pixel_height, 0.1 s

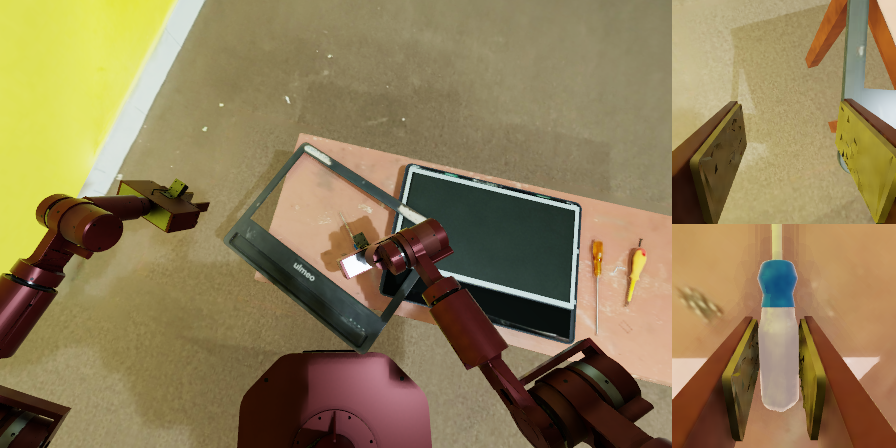R 70 802 144, -9 98 19, 90 0 43, 16. L -326 713 254, 31 87 38, 85 -8 -52, 41. Base. Head 0 74. Camera 817, 1 96 27, 100 -1 0

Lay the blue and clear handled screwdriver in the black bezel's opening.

R362255015500500500484 L196202104500500500499 B500500500
